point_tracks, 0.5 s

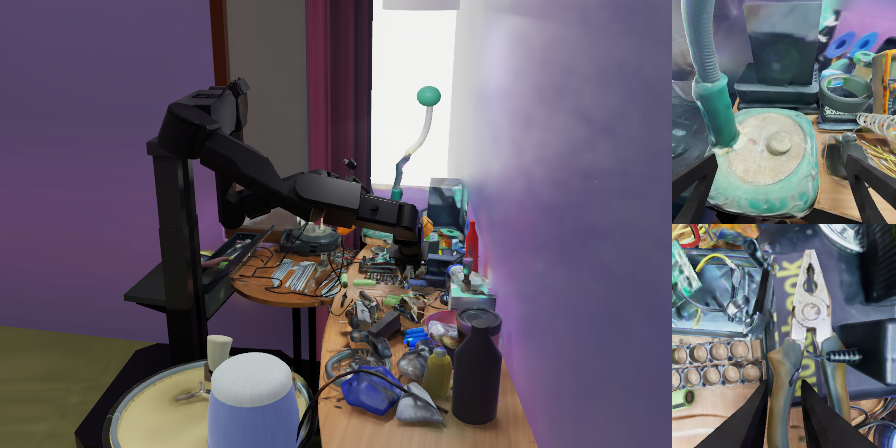R 209 130 1852, 11 68 72, 97 8 -23, 25. L 99 -85 2164, 93 36 4, -10 36 -93, 99. Camera 810, 0 -94 -34
0: (408.6, 242.0, 1.765)
1: (402.0, 269.4, 1.857)
2: (417.8, 270.9, 1.847)
10: (332.3, 185.0, 2.159)
11: (365.1, 204.4, 2.109)
12: (367.1, 192.6, 2.219)

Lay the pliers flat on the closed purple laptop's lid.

0: (408.3, 245.8, 1.777)
1: (406.1, 273.2, 1.867)
2: (413.1, 273.9, 1.862)
10: (332.0, 185.7, 2.158)
11: (364.8, 205.1, 2.108)
12: (366.8, 193.2, 2.219)
